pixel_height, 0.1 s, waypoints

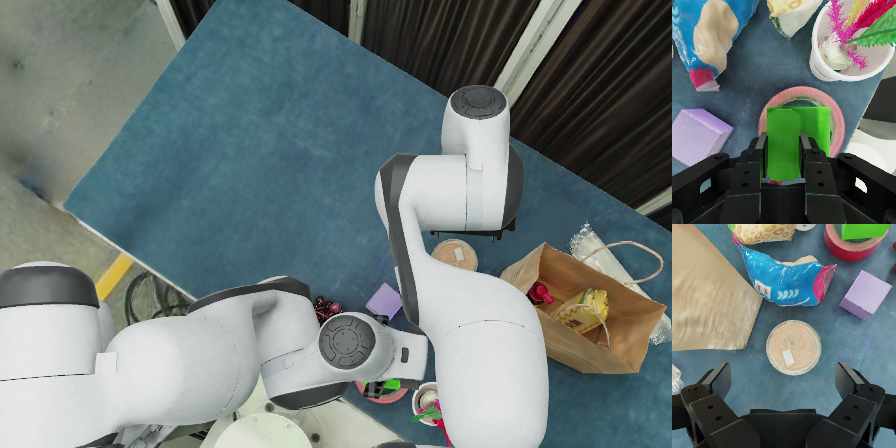R 209 1186 247, 10 94 -32, -98 14 11, 85. L 78 1270 51, 20 98 -3, -13 0 -99, 23. Camera 1377, 0 98 22, 100 0 0

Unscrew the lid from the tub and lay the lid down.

R460236148500500502501 L384361104500499499485
